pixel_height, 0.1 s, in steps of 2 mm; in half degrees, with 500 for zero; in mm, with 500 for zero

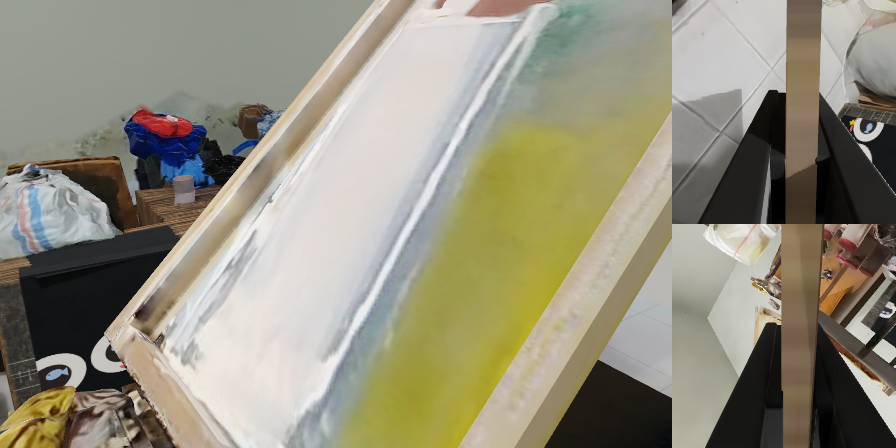R -22 775 1915, -31 6 -95, 80 56 -22, 6. L -89 595 1228, -59 80 -13, -80 -56 22, 6. Camera 1394, 0 34 94, 100 0 0

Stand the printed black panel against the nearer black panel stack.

R331246306499500497494 L296284398500501497494
